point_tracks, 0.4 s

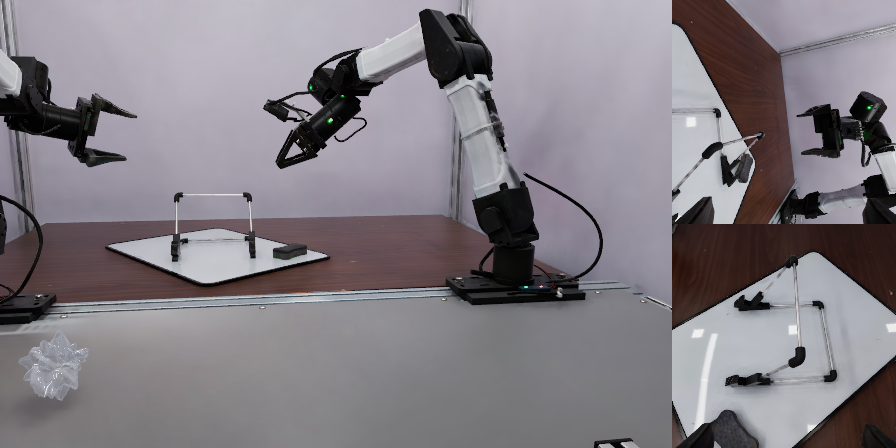R -111 -131 1144, -75 66 0, -14 -17 98, 82. L -412 -171 1075, 78 11 62, 32 -92 -23, 82. Camera 270, 0 -98 -18
0: (326.1, 122.7, 1.144)
1: (283.8, 162.4, 1.094)
2: (281.4, 159.6, 1.194)
10: (56.7, 122.4, 1.001)
11: (130.0, 110.8, 1.063)
12: (118.1, 161.1, 1.087)

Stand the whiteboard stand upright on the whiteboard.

0: (338.0, 116.3, 1.138)
1: (296.2, 155.3, 1.087)
2: (291.8, 153.2, 1.187)
10: (56.7, 122.4, 1.001)
11: (130.1, 110.6, 1.063)
12: (118.1, 161.3, 1.087)
